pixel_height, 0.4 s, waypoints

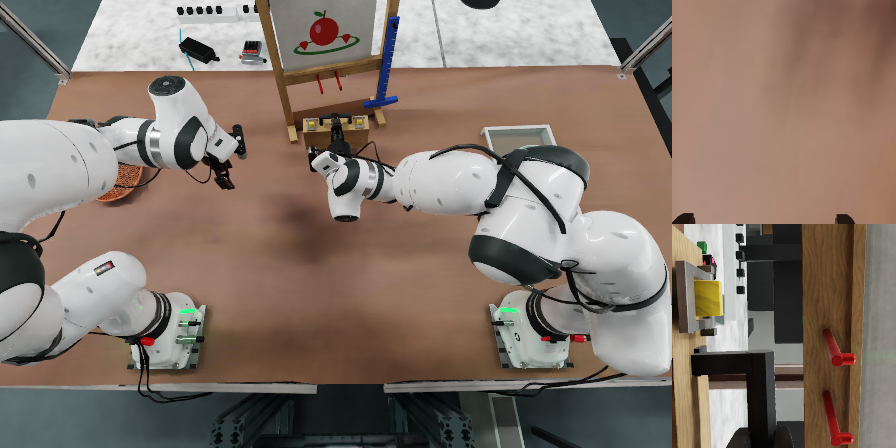R -14 742 645, -10 3 99, -1 -100 3, 14. L -338 775 455, 0 100 0, 23 0 -97, 71. Camera 928, -1 93 36, 100 1 0

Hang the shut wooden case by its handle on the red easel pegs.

R336109215503489501486 L230177154500500500499
